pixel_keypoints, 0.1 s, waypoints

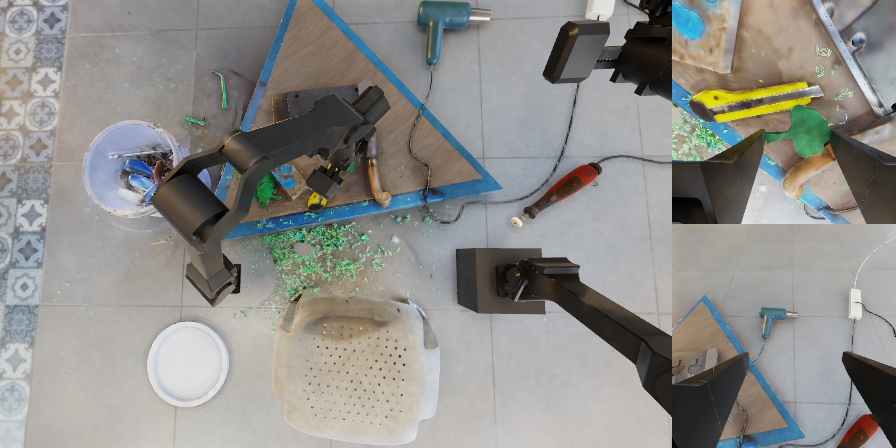R 351 -250 400, 1 -68 73, 100 -3 -4, 86. L 16 -134 703, 5 10 99, 56 -82 6, 56. Camera 797, -5 -10 -99

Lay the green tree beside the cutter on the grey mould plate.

R833261499720226499801220499 L501357466508382470498399474
